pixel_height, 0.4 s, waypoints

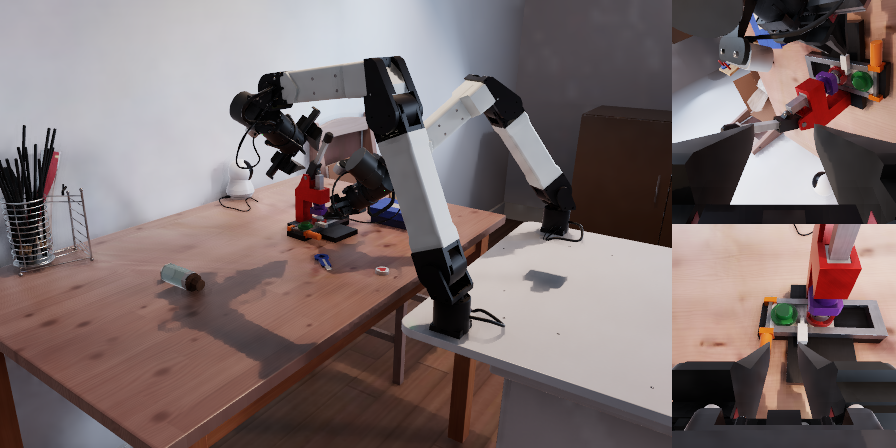R -7 432 1303, -65 59 48, 61 3 79, 26. L -57 275 1227, 36 54 76, -60 76 -26, 44. Camera 502, 0 33 94, 100 -1 0

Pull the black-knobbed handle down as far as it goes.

R350151222499504491520 L309157226500500500501
